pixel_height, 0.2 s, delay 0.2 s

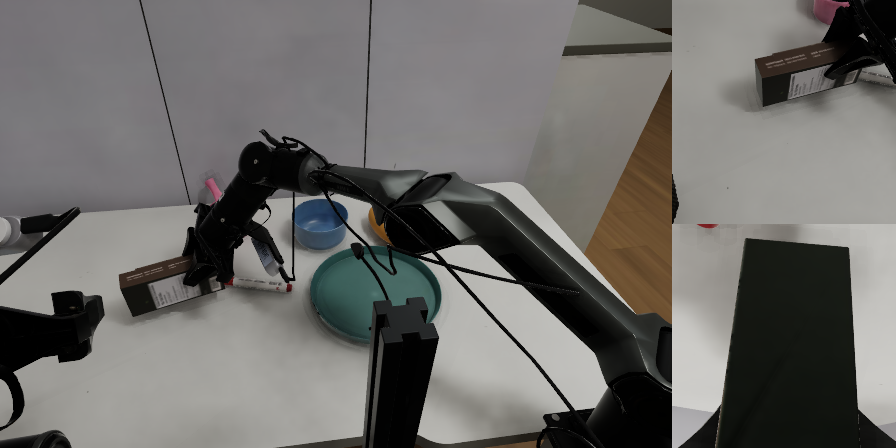R -235 486 509, -61 77 -19, 41 11 -90, 28. L -278 310 266, -4 56 83, 99 -8 11, 100. Camera 563, 0 61 79, 100 0 0

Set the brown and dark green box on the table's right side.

R188269085500500501494
